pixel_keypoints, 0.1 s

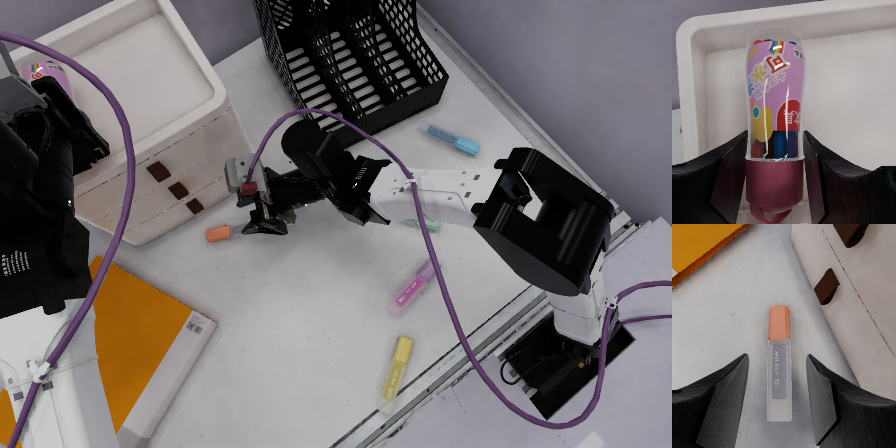R -153 -11 713, -92 31 26, -24 -94 26, 45. L -332 -124 522, -37 -73 57, 92 -39 9, 43. Camera 753, -1 -27 -96

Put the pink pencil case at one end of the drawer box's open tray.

R474455501413519501406461502 L223434488214323464198335471
